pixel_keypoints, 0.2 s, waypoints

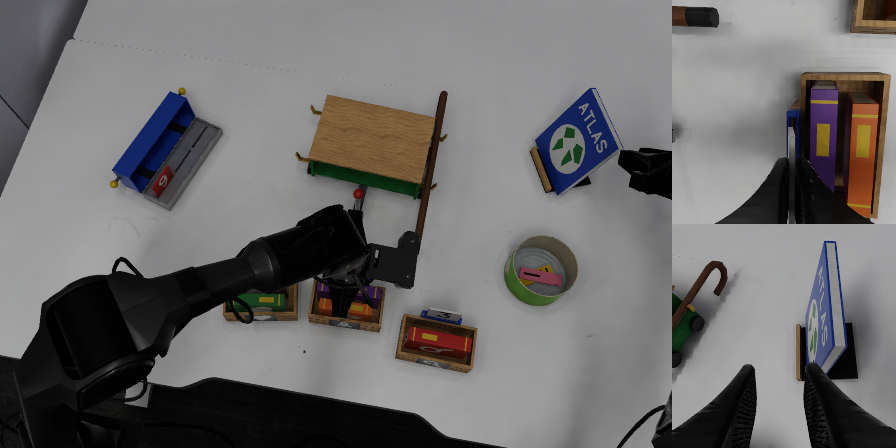R 410 -90 824, -36 -40 85, 93 -12 34, 23. L 26 70 875, 13 23 96, -15 97 -21, 2. Camera 944, 0 -38 -92

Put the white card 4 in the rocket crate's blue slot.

R868447500788404501810400499 L509551505518581505519564504
